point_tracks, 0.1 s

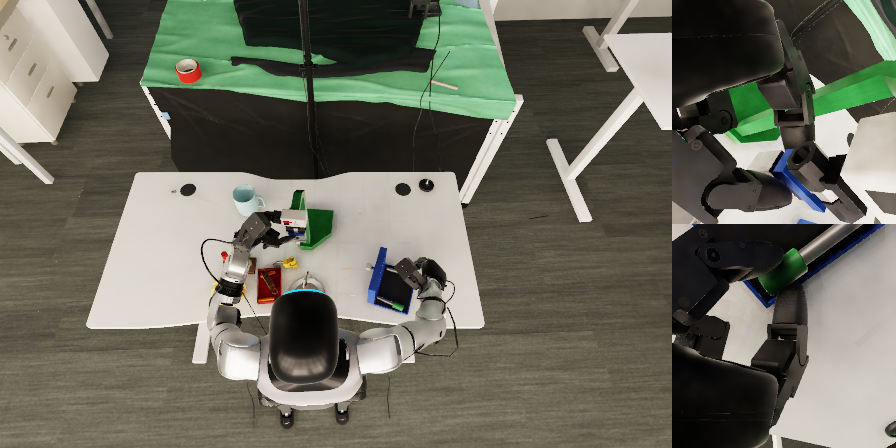R 236 163 1224, -48 27 83, 37 -80 47, 15, tips 4 72 129, 2 96 125, -44 44 62. L -115 25 1035, 90 28 32, -9 86 -50, 17, tips 17 -69 128, 17 -90 131, -33 -36 59. Camera 1157, 0 -50 -86
0: (436.2, 268.5, 1.124)
1: (408.3, 279.7, 1.216)
2: (411.4, 270.2, 1.232)
3: (0.004, 0.072, 0.129)
4: (0.002, 0.096, 0.125)
5: (-0.044, 0.044, 0.062)
10: (250.0, 220.6, 0.997)
11: (292.3, 239.3, 1.026)
12: (294.3, 227.2, 1.045)
13: (0.017, -0.069, 0.128)
14: (0.017, -0.090, 0.131)
15: (-0.033, -0.036, 0.059)

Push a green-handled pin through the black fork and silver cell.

0: (438.8, 265.3, 1.100)
1: (410.7, 274.5, 1.195)
2: (412.4, 269.0, 1.204)
10: (249.9, 220.5, 0.997)
11: (292.7, 236.4, 1.030)
12: (293.8, 230.0, 1.041)
13: (0.017, -0.070, 0.128)
